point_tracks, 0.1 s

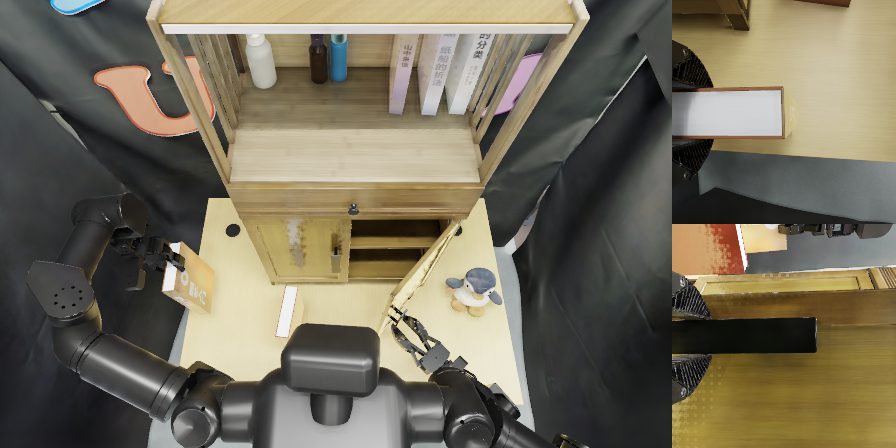R 182 285 1133, -66 -67 34, 75 -59 30, 30. L -485 131 1185, 13 46 88, -99 11 9, 37. Camera 1423, -1 -45 -89
0: (430.4, 355.7, 1.092)
1: (393.1, 329.0, 1.125)
2: (405.3, 317.4, 1.140)
10: (152.8, 251.4, 1.080)
11: (165.4, 268.5, 1.188)
12: (183.4, 266.6, 1.182)

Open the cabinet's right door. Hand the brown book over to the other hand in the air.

0: (451.7, 361.1, 1.083)
1: (413.9, 334.8, 1.119)
2: (418.1, 329.5, 1.126)
10: (151.0, 250.8, 1.049)
11: (174.6, 267.2, 1.154)
12: (180.6, 266.8, 1.150)
